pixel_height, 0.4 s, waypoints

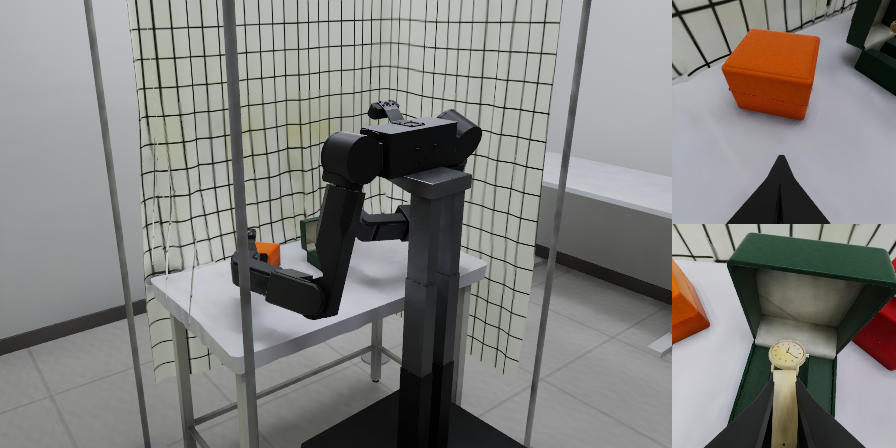R -31 740 1876, -52 64 56, 73 -1 68, 14. L -252 761 1691, 4 50 87, 100 -1 -4, 0. Camera 834, 0 34 94, 100 0 0

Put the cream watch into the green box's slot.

R328239093500508500496 L255267073
